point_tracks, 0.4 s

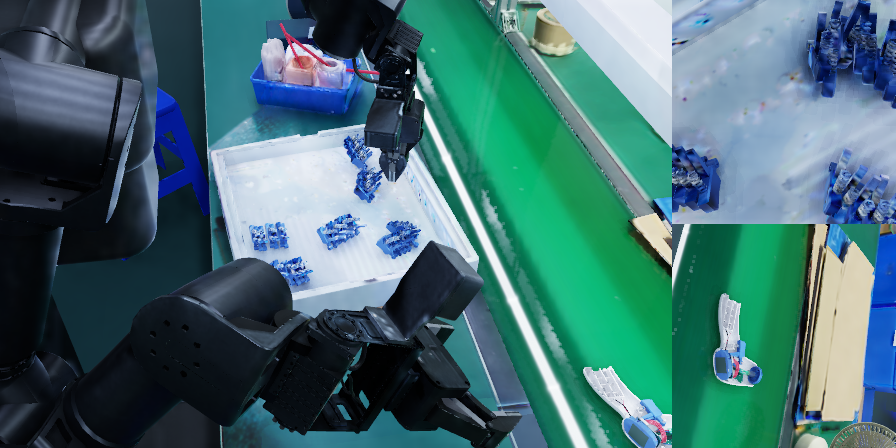R 146 151 688, 77 17 62, 42 59 -69, 107. L 93 -88 1136, 2 74 67, -97 -16 20, 0. Camera 780, -1 -74 -67
0: (397.9, 374.2, 0.615)
1: (451.5, 333.1, 0.732)
2: (525.3, 430.0, 0.645)
10: (396.7, 105.8, 1.056)
11: (387.7, 168.7, 1.138)
12: (399.9, 170.5, 1.134)

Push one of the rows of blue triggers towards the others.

10: (389.4, 126.2, 1.083)
11: (380.7, 186.1, 1.165)
12: (392.6, 187.9, 1.161)
